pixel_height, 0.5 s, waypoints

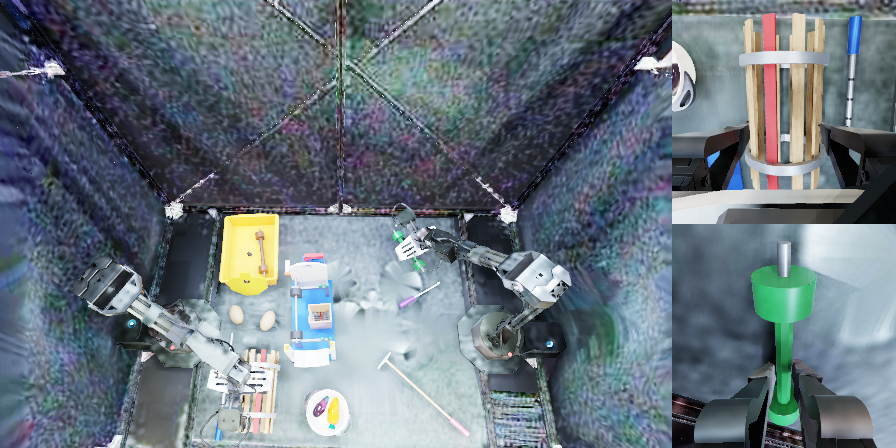R 234 1201 504, -15 95 28, -86 1 -50, 12. L -229 1086 72, 2 99 -16, -100 2 3, 61. Camera 1236, -1 89 45, 100 1 0

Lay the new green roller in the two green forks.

R397248115496512495488 L251386150500500500501
